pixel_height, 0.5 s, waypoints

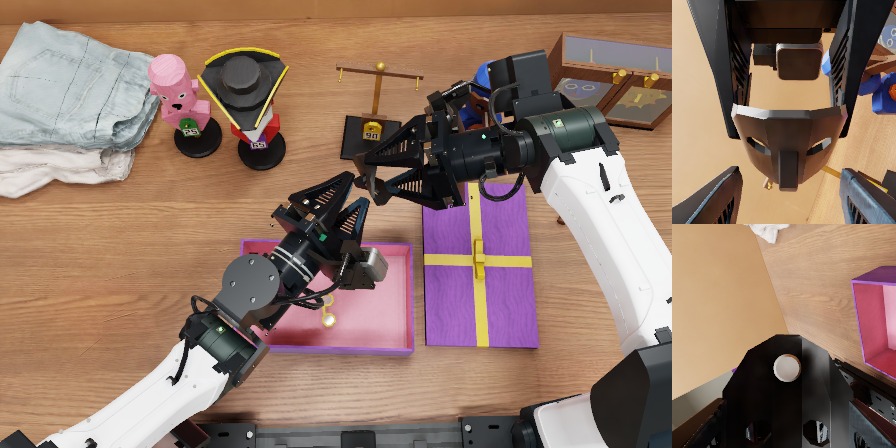R 57 628 284, -91 41 -1, 39 86 -31, 54. L 21 638 262, 62 -1 79, 41 86 -31, 47. Camera 899, 0 94 33, 100 0 0

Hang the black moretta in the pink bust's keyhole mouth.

R383173272500500500459 L354189261500498499499
